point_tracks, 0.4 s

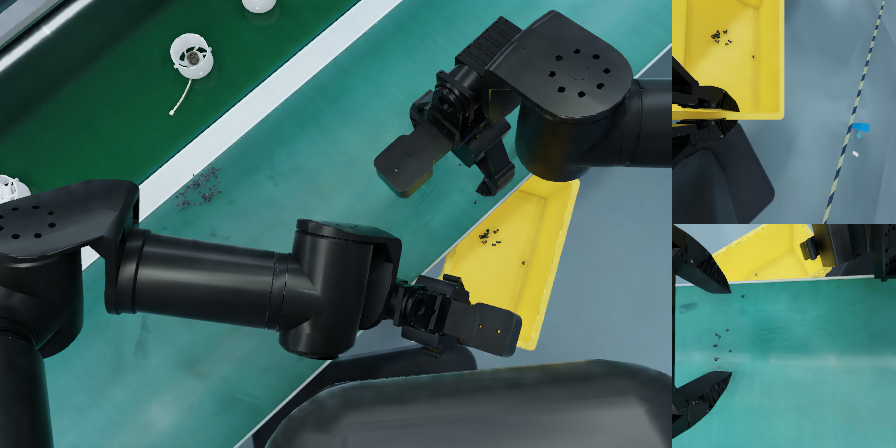R 156 -79 770, 9 28 96, -66 -70 27, 94. L 193 143 807, 60 28 75, -31 95 -10, 4. Camera 755, 0 -17 -99
0: (465.6, 123.6, 0.656)
1: (486.5, 193.6, 0.755)
2: (424.1, 135.3, 0.786)
10: (434.8, 313.2, 0.717)
11: (473.6, 335.9, 0.806)
12: (478.6, 319.0, 0.808)

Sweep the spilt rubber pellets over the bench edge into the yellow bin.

0: (464.9, 129.9, 0.674)
1: (485.8, 197.3, 0.773)
2: (424.9, 140.2, 0.804)
10: (434.8, 313.1, 0.718)
11: (474.0, 334.4, 0.807)
12: (478.2, 320.4, 0.809)
